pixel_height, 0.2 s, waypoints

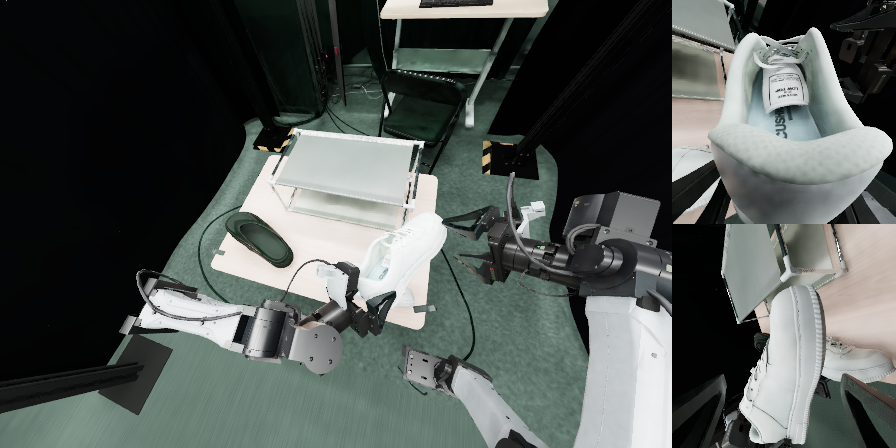R 194 413 157, -62 58 53, 40 81 -42, 97. L 26 455 74, 76 34 55, 63 -56 -53, 81. Camera 717, -11 89 45, 99 13 0

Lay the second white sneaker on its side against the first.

R448239289499502502501 L376287266500501499459
